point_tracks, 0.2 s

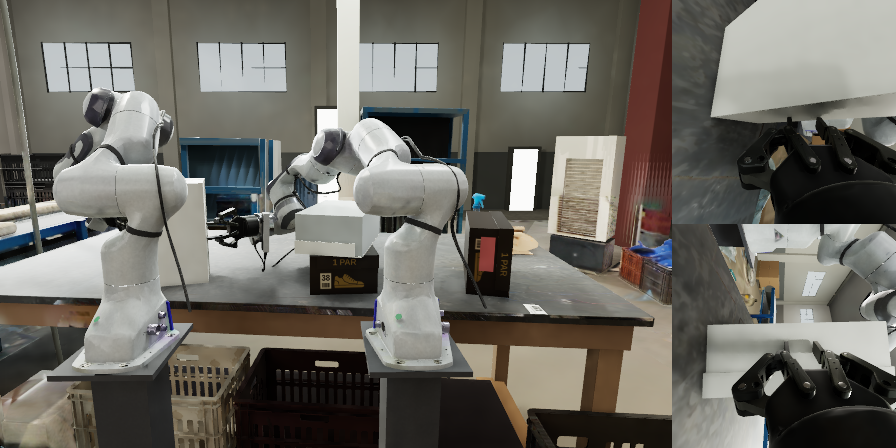R -412 23 1359, -76 11 -64, 2 -98 -19, 44. L -634 41 1306, 71 53 -47, 14 -76 -64, 44. Camera 437, 0 -98 -19
0: (243.6, 226.8, 1.435)
1: (210.8, 240.3, 1.365)
2: (210.1, 221.4, 1.352)
10: (117.1, 217.3, 1.362)
11: (133.0, 229.4, 1.285)
12: (136.5, 244.4, 1.326)

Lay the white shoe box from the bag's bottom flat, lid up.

0: (235.2, 227.1, 1.419)
1: (201.6, 240.9, 1.350)
2: (200.5, 221.7, 1.338)
10: (126.2, 215.0, 1.367)
11: (142.3, 225.5, 1.289)
12: (146.2, 240.8, 1.329)
